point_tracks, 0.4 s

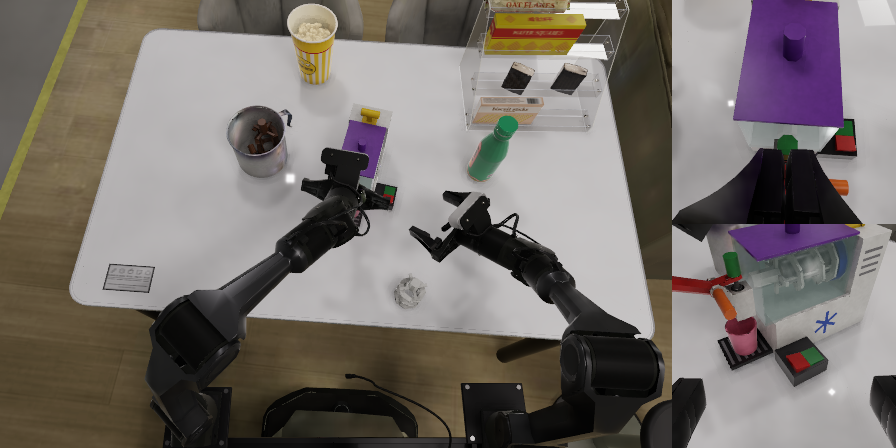R 193 -18 915, -67 -41 61, 68 -67 29, 89. L 27 -77 891, 16 -36 92, 97 23 -8, 0. Camera 978, 1 -38 -92
0: (485.4, 241.2, 0.841)
1: (415.7, 233.4, 0.899)
2: (449.5, 197.0, 0.930)
10: (340.7, 204.4, 0.781)
11: (354.8, 185.6, 0.890)
12: (344.8, 183.4, 0.892)

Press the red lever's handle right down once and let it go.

0: (485.4, 241.2, 0.841)
1: (415.6, 233.5, 0.899)
2: (449.7, 196.9, 0.931)
10: (336.8, 219.1, 0.770)
11: (351.3, 203.2, 0.883)
12: (341.2, 200.8, 0.884)
